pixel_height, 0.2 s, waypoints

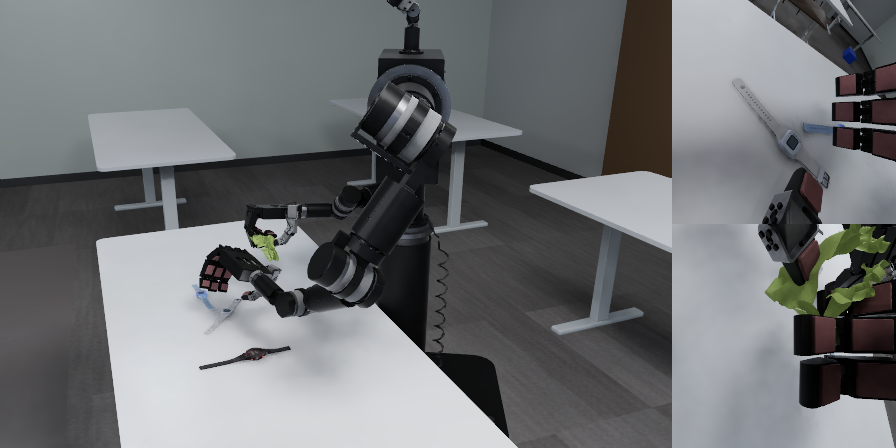R -232 785 1931, -24 14 -96, -88 38 28, 0, tips -23 94 154, -18 115 143, -20 97 86, -17 116 63. L -307 861 1748, 12 59 80, 98 6 -19, 67, tips -25 -97 159, -19 -166 176, -25 -189 153, -23 -207 124. Base. Camera 930, 0 34 94, 100 0 0

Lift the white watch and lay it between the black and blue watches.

R265247144500500500500t501500499i500501501m500500500r501499499 L233296059500500500499t500500500i500500500m500500500r500500500 B500500500
